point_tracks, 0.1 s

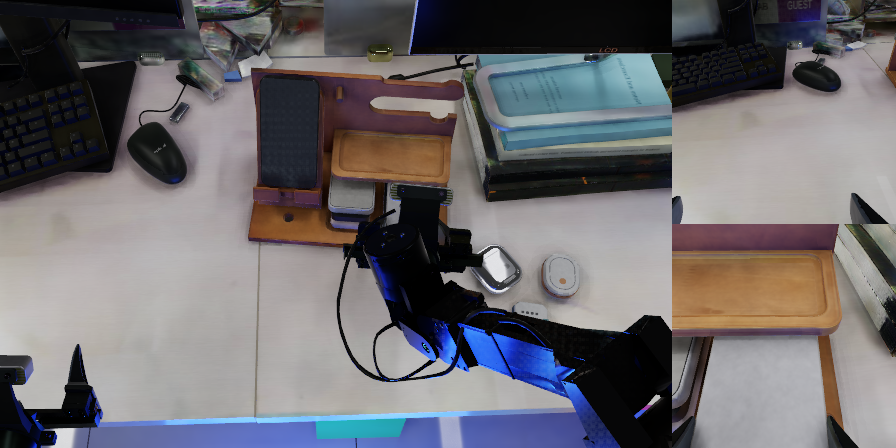R 99 1 911, 7 -51 86, 100 8 -3, 68. L -330 145 755, -3 -72 69, 100 1 6, 88. Camera 854, 1 -49 -87
0: (413.7, 277.2, 0.808)
1: (378.1, 222.2, 0.912)
2: (444.6, 227.5, 0.909)
10: (1.9, 461.7, 0.672)
11: (85.1, 356.3, 0.758)
12: (-15.7, 356.6, 0.752)

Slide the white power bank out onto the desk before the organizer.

0: (413.0, 320.4, 0.785)
1: (385.0, 260.0, 0.889)
2: (437.0, 264.4, 0.887)
10: (1.8, 461.7, 0.672)
11: (85.1, 356.2, 0.758)
12: (-15.7, 356.6, 0.751)
